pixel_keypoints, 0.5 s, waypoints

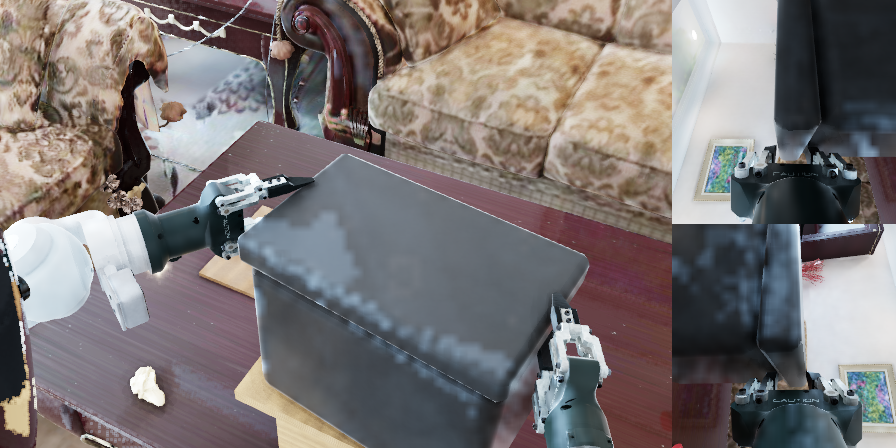R 207 88 665, 11 -57 81, 7 -81 -58, 40. L -35 -32 800, 90 -28 34, -1 75 66, 40. Camera 937, 0 -75 -66

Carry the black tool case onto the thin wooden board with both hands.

R731776494708637476713613510 L370500491471465472470445504
